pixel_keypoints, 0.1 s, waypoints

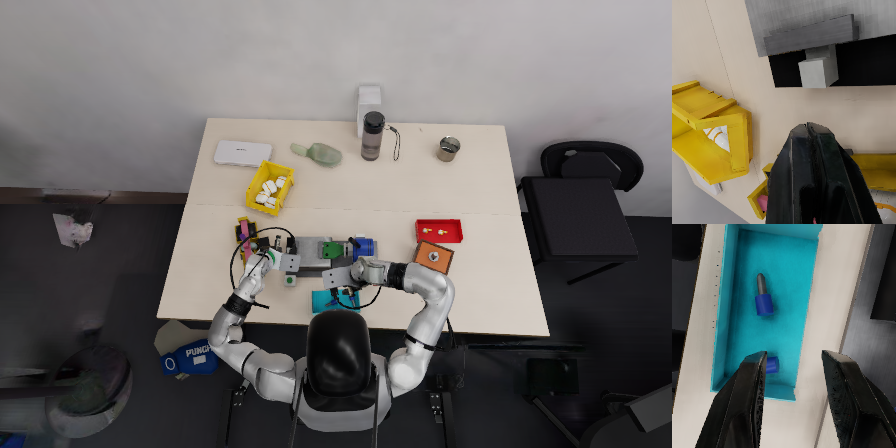R 20 184 980, -36 45 82, -19 -89 40, 31. L -175 78 1031, 18 -17 97, -21 96 21, 0. Camera 1058, -2 -41 -91

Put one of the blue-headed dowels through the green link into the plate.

R522583523507618516502590519 L429553500443542500444533500
